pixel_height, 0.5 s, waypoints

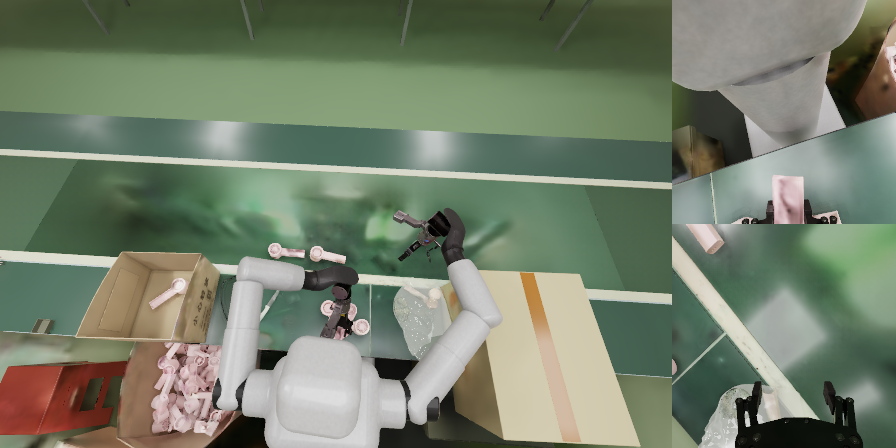R 297 1120 420, -28 96 -6, 67 24 70, 71. L 18 1185 114, -4 86 -51, -94 15 32, 33. Camera 1256, 0 90 45, 100 0 0

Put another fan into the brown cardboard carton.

R406253135 L342328114503496497467
